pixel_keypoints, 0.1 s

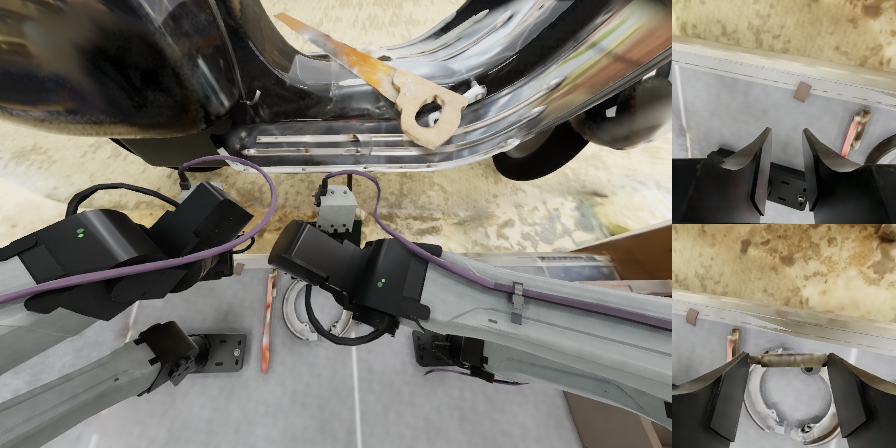R -37 62 444, -30 -24 92, 95 -4 30, 71. L -235 71 429, -29 -7 96, 96 -4 29, 28. Camera 549, 2 -41 -91

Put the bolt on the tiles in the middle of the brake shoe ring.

R498627512478579545502576498 L362569483398540487375543498
